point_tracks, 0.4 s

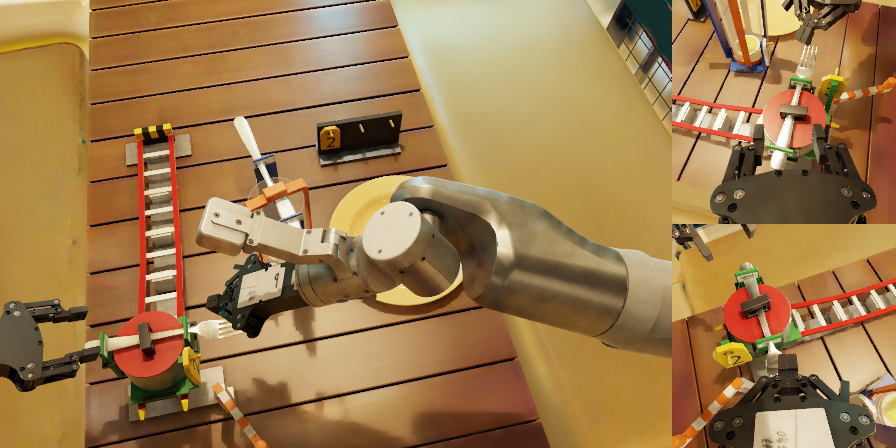R -134 91 657, -81 26 53, 10 -83 55, 0. L -275 118 615, 74 -6 67, 46 77 -44, 43. Camera 809, 0 -50 -87
0: (300.1, 282.5, 0.594)
1: (216.1, 312.0, 0.652)
2: (219.8, 296.0, 0.663)
10: (-58.2, 359.7, 0.536)
11: (85.1, 360.8, 0.602)
12: (69.4, 310.1, 0.629)

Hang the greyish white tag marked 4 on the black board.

0: (334.9, 313.5, 0.585)
1: (246.0, 320.5, 0.650)
2: (252.4, 304.8, 0.660)
10: (-86.4, 395.0, 0.546)
11: (59.0, 367.6, 0.604)
12: (36.4, 320.5, 0.630)
